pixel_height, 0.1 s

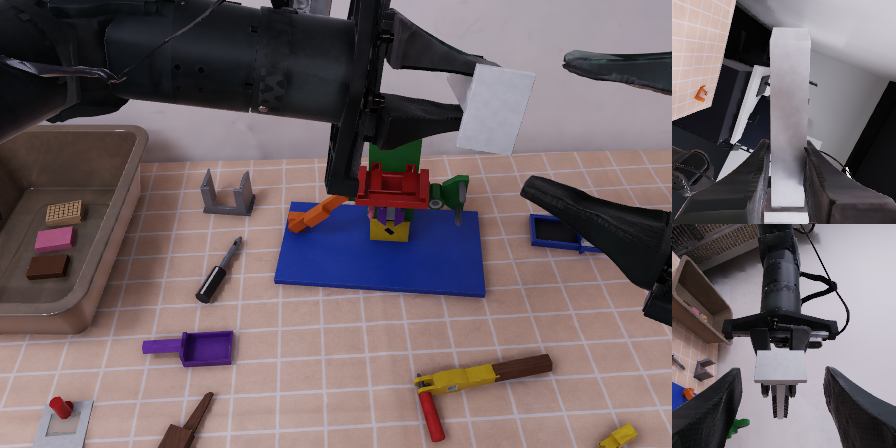R 109 168 215, -83 3 56, 18 -93 32, 56. L 77 191 285, 98 20 5, 18 -93 33, 22. Camera 543, -2 73 68, 100 3 0

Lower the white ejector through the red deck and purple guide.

R549124373500500500499 L473090353500500500489
